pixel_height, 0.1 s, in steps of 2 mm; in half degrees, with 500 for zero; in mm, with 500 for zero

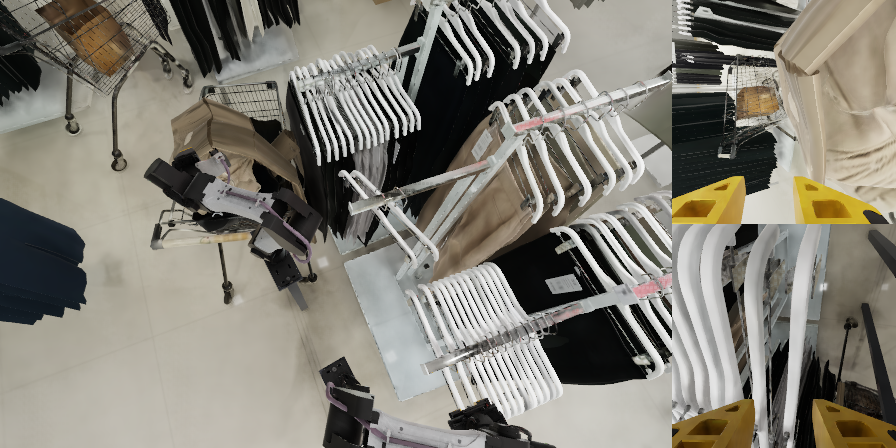R 286 869 -94, 13 96 25, -91 22 -36, 28. L -392 873 531, -20 48 86, 29 86 -41, 23. Camera 2122, 0 93 36, 100 0 0

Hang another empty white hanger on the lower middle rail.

R471413623503506503499 L194158625500500500501
